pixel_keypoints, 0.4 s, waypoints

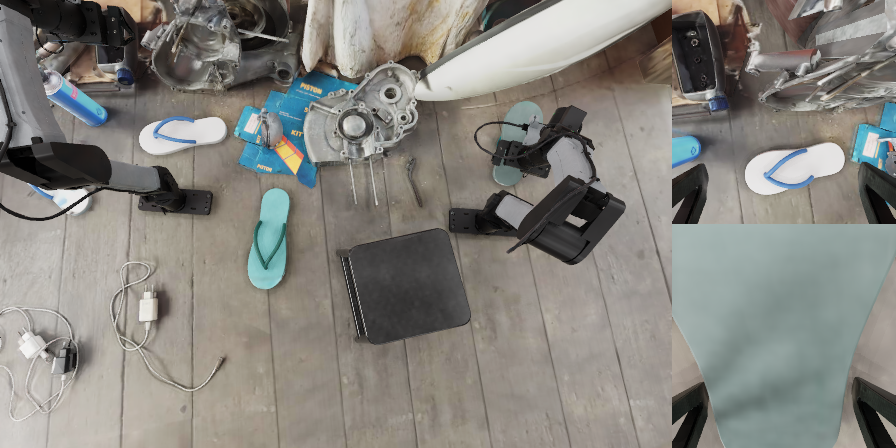R 500 -175 913, 6 -5 100, 96 28 -4, 98. L -476 -395 664, 3 -31 95, 100 6 -2, 98. Camera 890, 0 -19 -98

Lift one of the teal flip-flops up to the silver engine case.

R696399508653401507693418507 L222189500
